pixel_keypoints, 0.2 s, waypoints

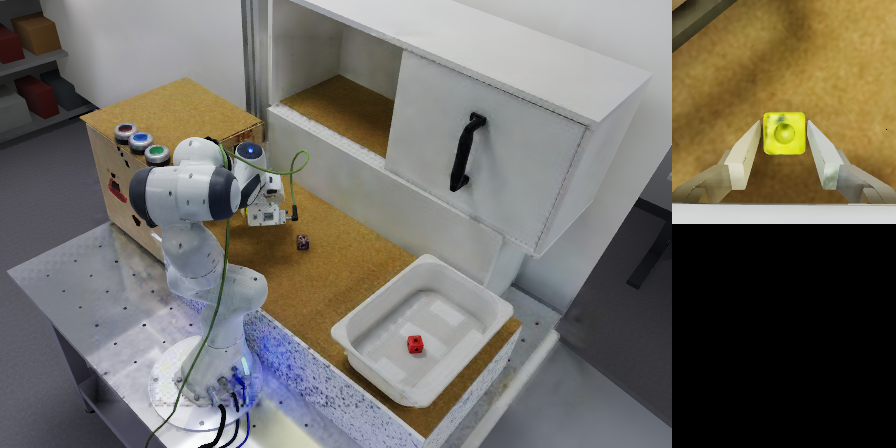R -266 -32 1791, -11 49 86, 98 -6 16, 46. Camera 1177, 6 -76 -65

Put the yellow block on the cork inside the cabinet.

R416454500413485502420484498
